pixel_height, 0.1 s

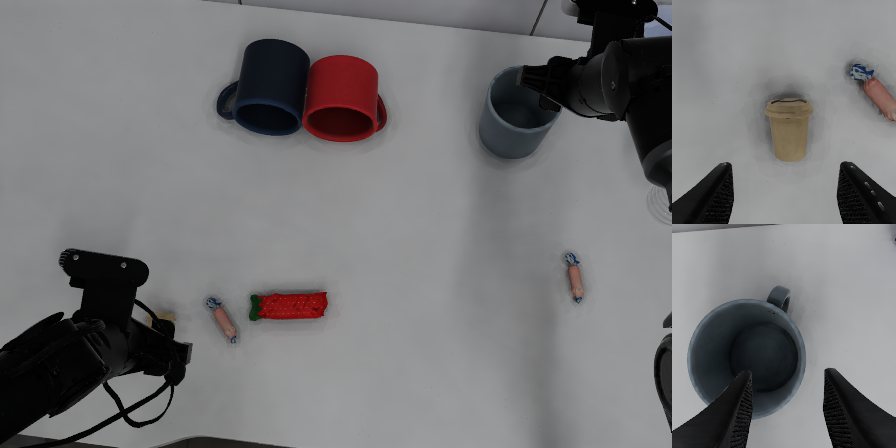R 259 731 408, 0 90 43, 99 7 -16, 37. L -212 790 144, 3 96 27, 99 1 -14, 52. Camera 874, 0 95 33, 100 0 0

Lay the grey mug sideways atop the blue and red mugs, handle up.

R572091140499502499501 L138336084500500500499
